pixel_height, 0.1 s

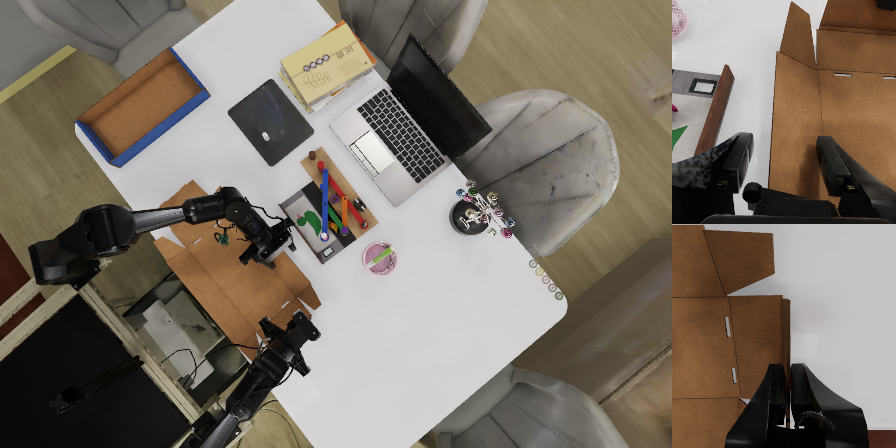R -113 997 -198, 7 100 6, 66 0 -75, 3. L -143 1033 8, 41 75 -52, -77 -3 -64, 54. Camera 1063, 0 100 9, 100 0 0

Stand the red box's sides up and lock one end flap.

R291339069499500499497 L276260028501503500501
